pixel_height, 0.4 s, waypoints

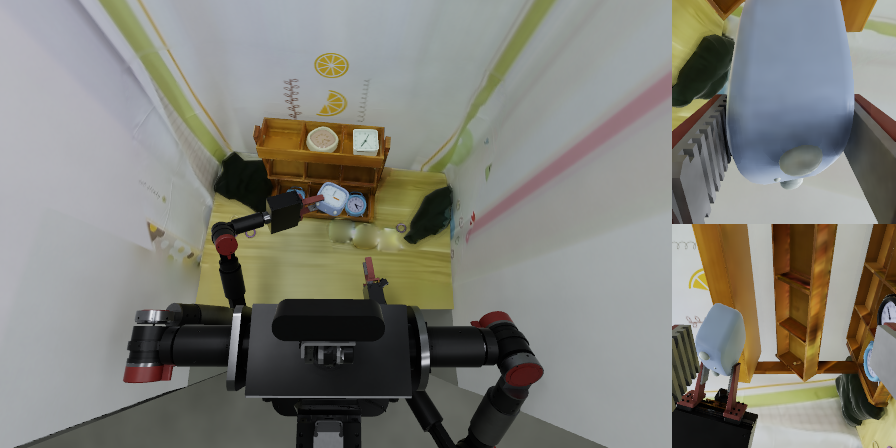R 113 1012 206, -15 -1 99, 0 100 1, 69. L -41 913 375, 89 23 39, 17 -97 18, 40. Camera 1267, 1 95 32, 100 -1 0

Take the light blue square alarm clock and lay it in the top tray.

R368264253500500499501 L286159464482482510482
